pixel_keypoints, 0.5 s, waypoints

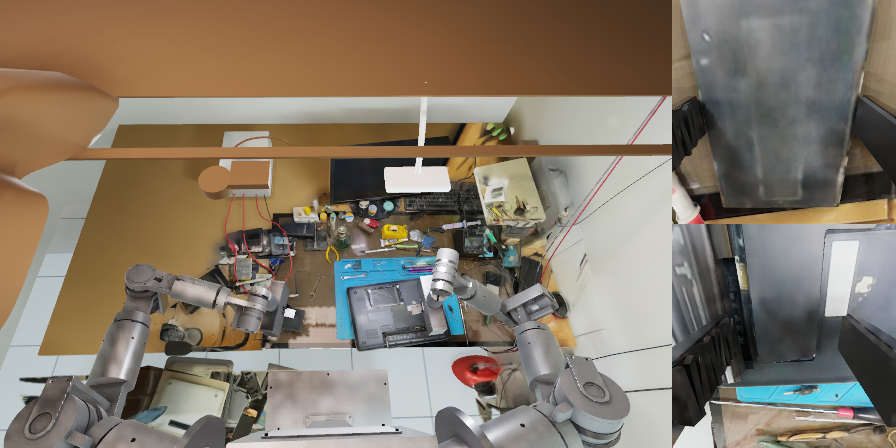R 304 307 1178, 8 45 89, -12 -88 46, 55. L -184 336 1233, 10 48 87, -15 87 -46, 79. Camera 1269, 2 -46 -89

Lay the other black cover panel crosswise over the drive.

R594621500591652498586616502 L443619524464652507468616503
